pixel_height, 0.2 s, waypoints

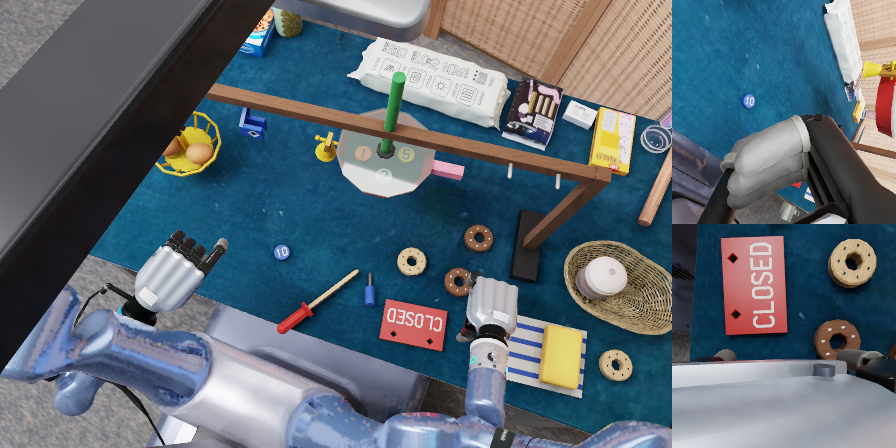R 246 1007 198, -31 95 9, 24 -1 97, 90, tips -23 52 137, -29 161 135, -29 83 76, -47 87 73, -63 88 64. L -202 853 264, 54 67 50, 62 -72 30, 37, tips 33 80 134, 38 136 133, 36 85 76, 53 87 71, 70 91 66. Camera 1083, 0 94 35, 100 0 0

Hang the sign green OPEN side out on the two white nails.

R451313067500504498508t500500500i500499500 L214252231500500500506t500501500i500499500
